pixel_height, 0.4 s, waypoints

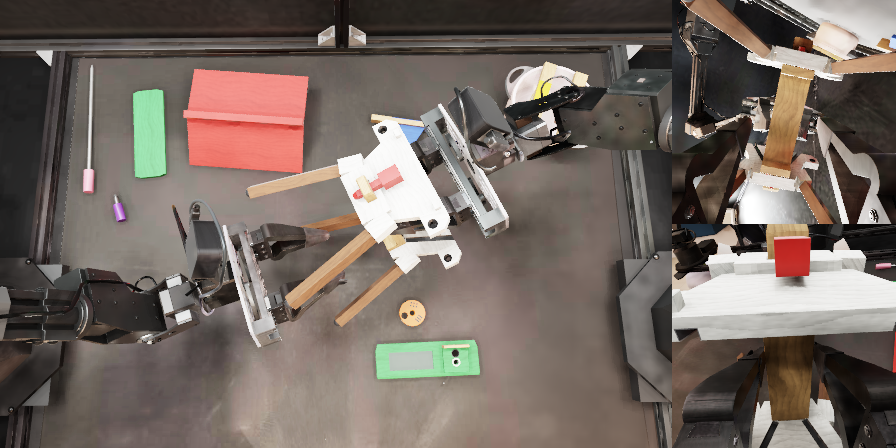R 51 535 126, -88 23 -42, -37 22 90, 36. L -17 578 82, 94 0 34, -31 41 86, 51. Camera 705, -1 98 20, 100 1 0

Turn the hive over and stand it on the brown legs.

R420176205539481468464 L327256127500500500501
